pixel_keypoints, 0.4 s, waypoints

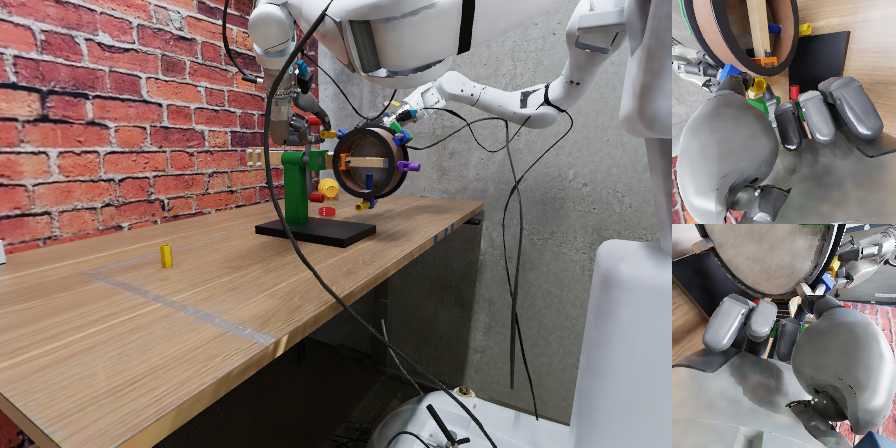R 35 -223 970, -34 41 -85, 53 -66 -53, 0, tips -53 -160 220, -56 -165 222, -30 -140 134, -6 -137 139, 10 -146 127. L -26 -205 858, 83 31 47, -51 75 42, 15, tips -55 158 215, -56 184 217, -28 153 120, -7 157 116, 12 161 110. Camera 242, 0 -98 -22

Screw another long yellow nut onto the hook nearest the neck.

R527357501511375500516366501t499501501i500501499m500500500 L442336513489371504493360512t500500500i500500500m500500500r500500500
